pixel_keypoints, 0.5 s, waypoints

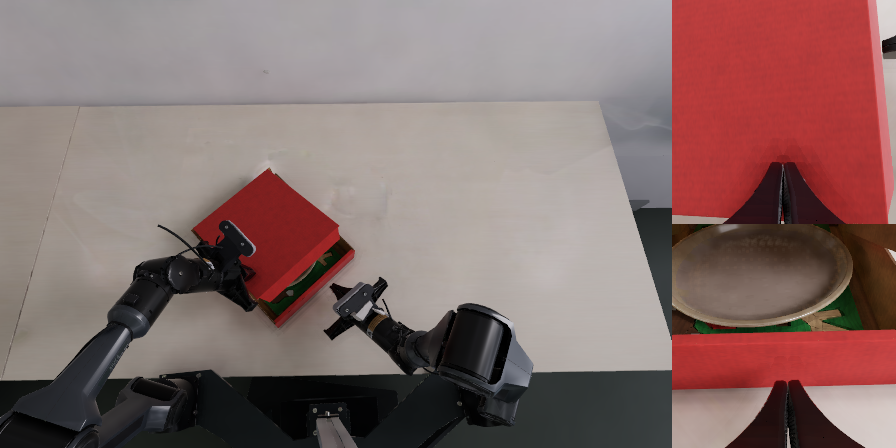R 1 144 924, -60 -40 69, 73 -63 26, 0. L -175 100 844, 38 9 92, 66 67 -34, 0. Camera 956, 0 -37 -93

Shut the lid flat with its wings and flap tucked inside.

R535643505496602505503593505 L386593559426594551418580552
